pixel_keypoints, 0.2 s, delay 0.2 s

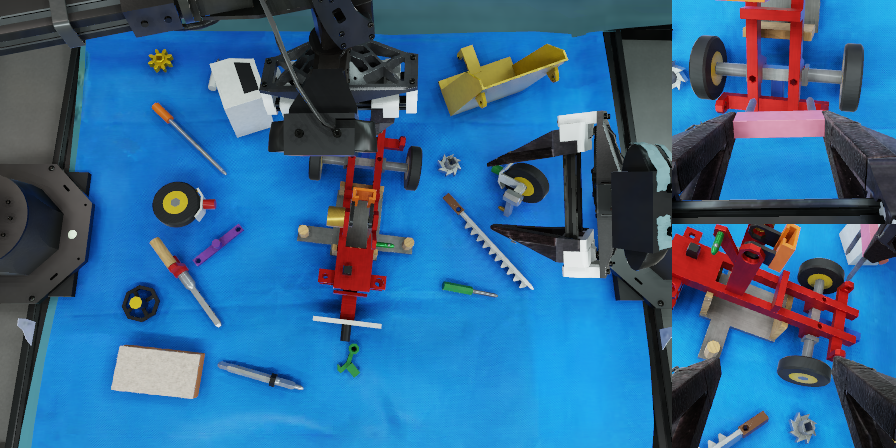R 172 -28 477, -82 0 58, -10 -98 -14, 62. L 15 -105 521, 13 42 90, -99 -3 16, 47. Camera 657, 1 -23 -97

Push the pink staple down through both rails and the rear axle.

R800453499665521500661399499 L537256593518368563537371582
